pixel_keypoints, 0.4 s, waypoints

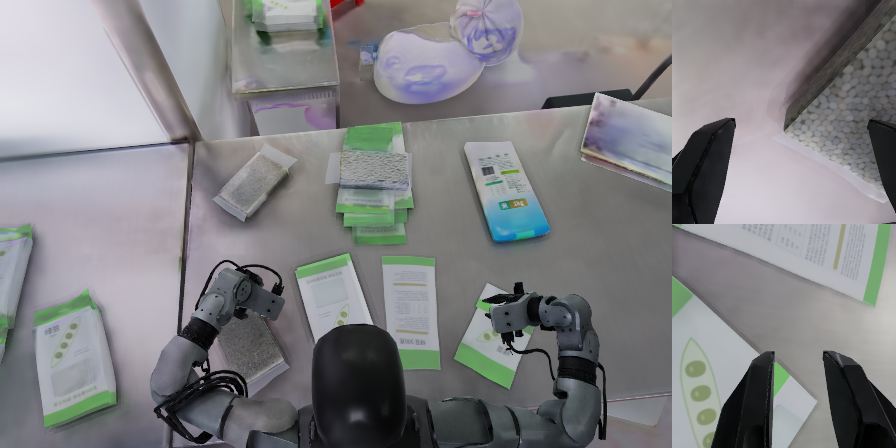R 321 175 906, -52 12 84, -15 -99 4, 23. L -190 172 973, 5 34 94, -41 86 -29, 65. Camera 1001, -2 -46 -89

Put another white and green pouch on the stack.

R686610527654633530643612532 L385591504383625509411580504
